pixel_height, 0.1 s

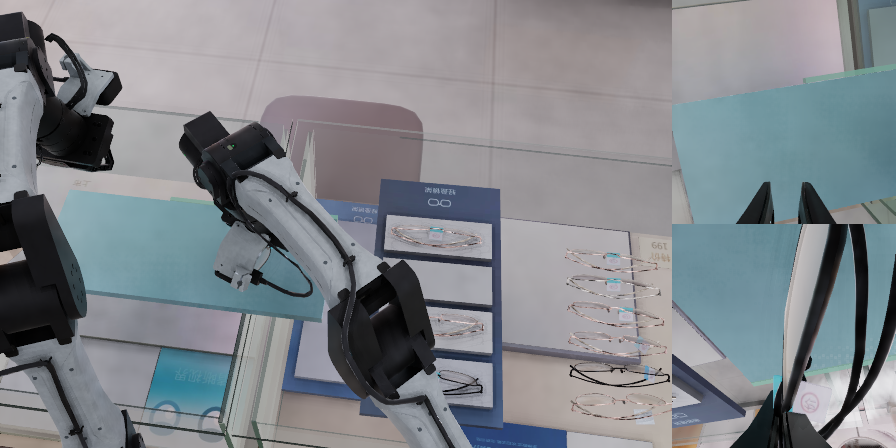R -73 887 556, 20 94 28, -87 4 49, 4. L -314 803 613, 19 94 27, 95 -12 -28, 15. Camera 976, 0 84 54, 100 0 0

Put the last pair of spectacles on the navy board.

R284230087500506502496 L100161174500500500501
